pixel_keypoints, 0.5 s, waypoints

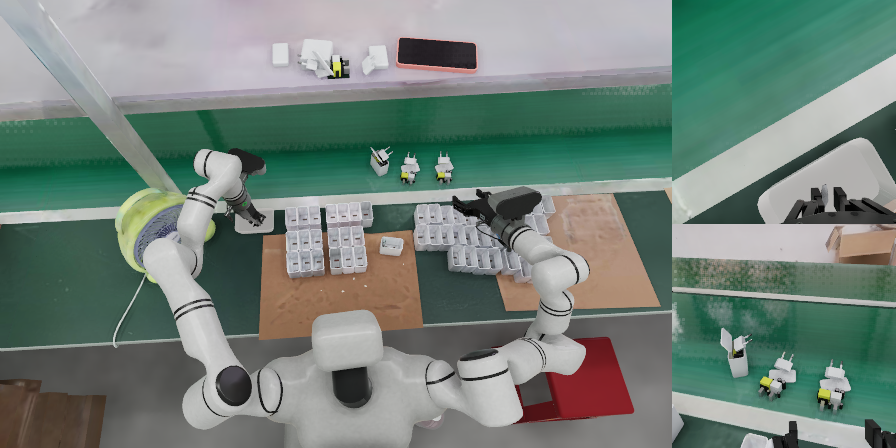R 334 -68 1001, -25 -47 85, 95 -27 14, 62. L -231 -7 1125, 5 35 94, 91 38 -19, 16. Camera 1038, -1 -42 -91

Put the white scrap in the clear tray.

L405466470425497472411488474
